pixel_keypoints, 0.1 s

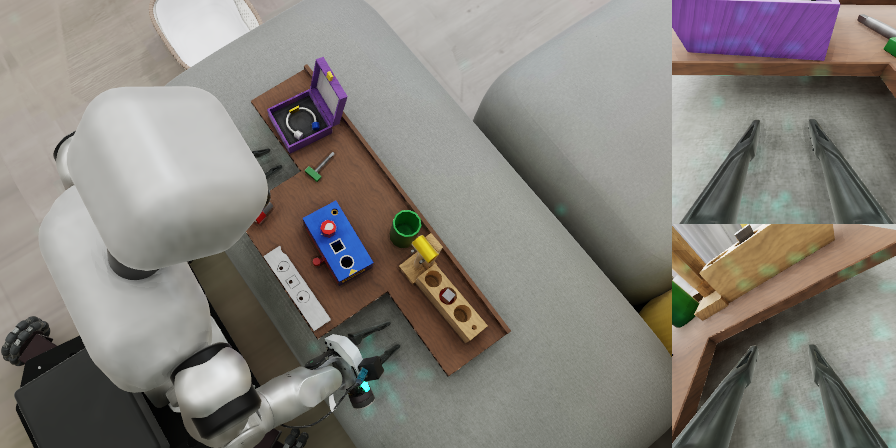R 93 202 1104, 82 -40 41, 38 92 13, 41. L -129 -124 1229, 78 -40 48, 56 78 -28, 41. Camera 1145, 0 -30 -95

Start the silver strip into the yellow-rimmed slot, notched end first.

R496720487 L380435487
